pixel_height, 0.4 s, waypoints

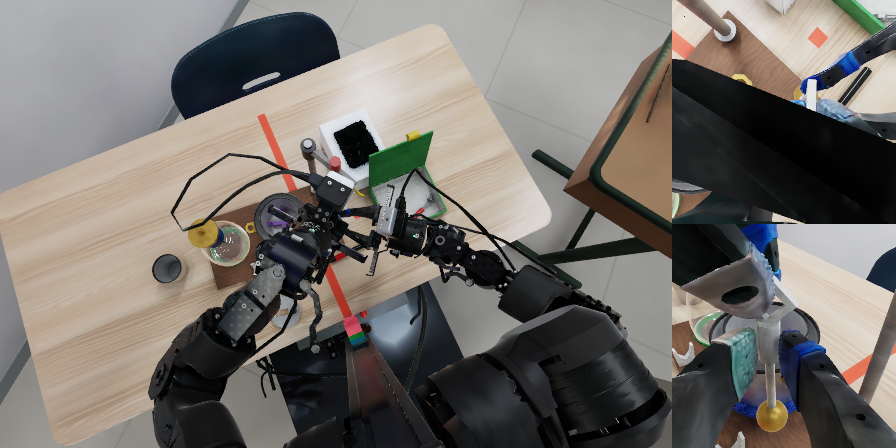R 4 590 129, -97 5 25, 25 -3 97, 10. L -9 563 125, 25 84 48, 88 0 -48, 7. Camera 770, 0 98 20, 100 0 0

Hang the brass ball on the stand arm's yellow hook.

R338219180500500500490 L328221217500500500509
